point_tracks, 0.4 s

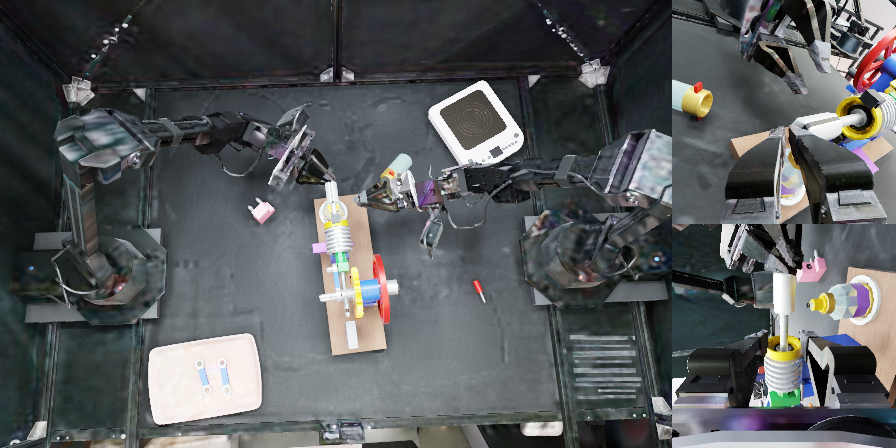R 48 -43 960, -95 20 22, 26 19 95, 27. L -13 -89 990, 87 49 5, -37 70 -61, 0. Camera 1053, 0 -23 -97
0: (423.3, 187.8, 0.933)
1: (358.5, 198.4, 0.938)
2: (363.7, 204.1, 0.982)
10: (276.3, 148.7, 0.984)
11: (327.4, 182.4, 0.984)
12: (331.2, 175.9, 0.996)

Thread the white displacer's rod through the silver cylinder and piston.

0: (423.2, 187.8, 0.933)
1: (358.4, 198.3, 0.938)
2: (363.7, 204.1, 0.982)
10: (275.9, 155.2, 0.977)
11: (327.3, 189.4, 0.976)
12: (331.1, 182.8, 0.989)
